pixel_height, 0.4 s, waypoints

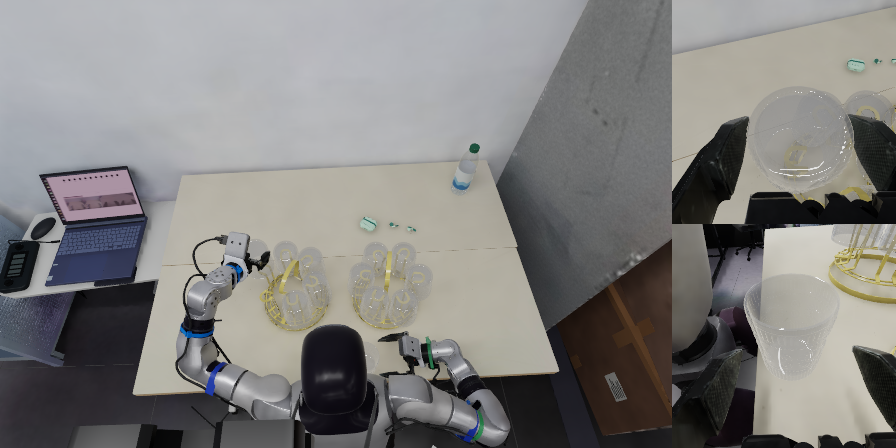R 96 1051 263, -93 37 0, 1 1 100, 81. L -237 863 491, 25 53 81, 96 0 -29, 71. Camera 1128, -2 83 55, 100 3 0

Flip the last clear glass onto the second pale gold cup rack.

R365361056500499500501 L257256234501500501485
